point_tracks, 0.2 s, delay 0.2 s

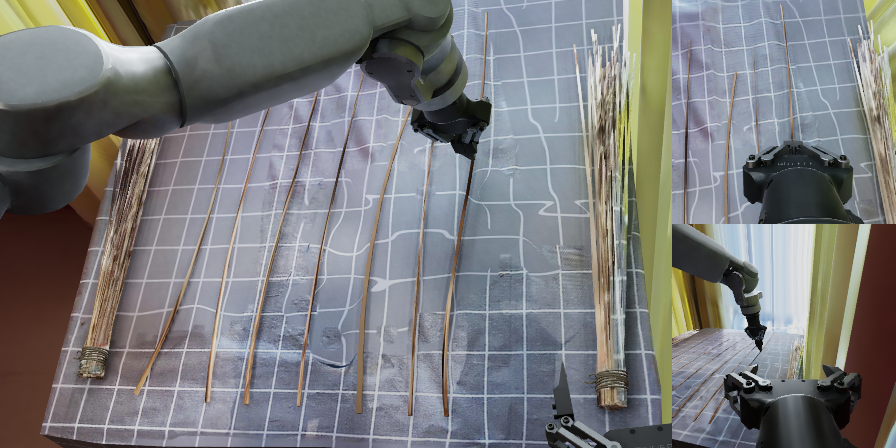R 244 109 709, 6 -67 74, 96 -16 -23, 102. L 170 -88 1051, 37 36 86, 91 3 -41, 2. Camera 869, -26 -53 -80
0: (657.6, 482.1, 0.620)
1: (552.1, 363.1, 0.723)
2: (702.3, 344.4, 0.695)
10: (446.7, 107.9, 0.949)
11: (480.7, 153.6, 1.047)
12: (463.2, 153.7, 1.056)

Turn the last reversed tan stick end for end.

10: (448.3, 115.1, 0.960)
11: (480.8, 159.7, 1.059)
12: (465.3, 159.7, 1.067)
